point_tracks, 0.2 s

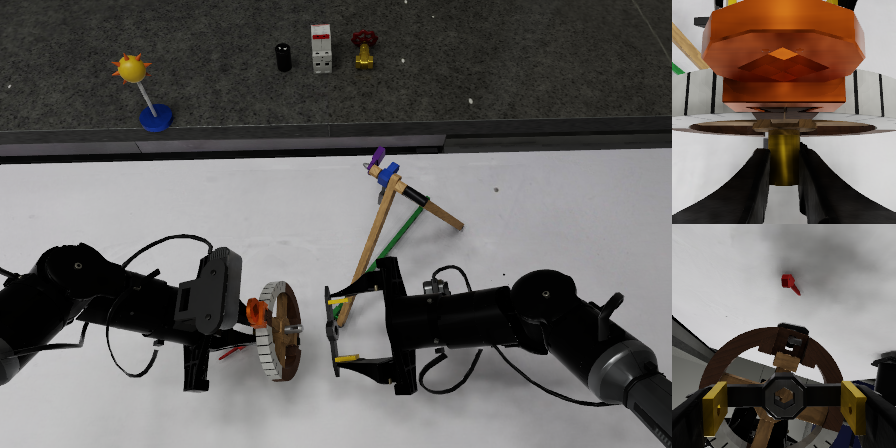R 11 129 559, -83 21 51, 13 97 -19, 74. L -99 131 560, 71 32 63, 2 88 -47, 16. Camera 710, 0 -48 -88
0: (437.7, 319.5, 0.497)
1: (340.2, 290.9, 0.568)
2: (350.2, 368.7, 0.550)
10: (163.1, 311.5, 0.485)
11: (254.7, 345.3, 0.552)
12: (256.5, 316.6, 0.569)

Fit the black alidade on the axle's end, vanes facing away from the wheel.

0: (430.3, 316.2, 0.489)
1: (331.3, 303.3, 0.549)
2: (335.2, 348.4, 0.537)
10: (163.1, 311.5, 0.485)
11: (255.1, 338.9, 0.556)
12: (256.1, 322.8, 0.565)
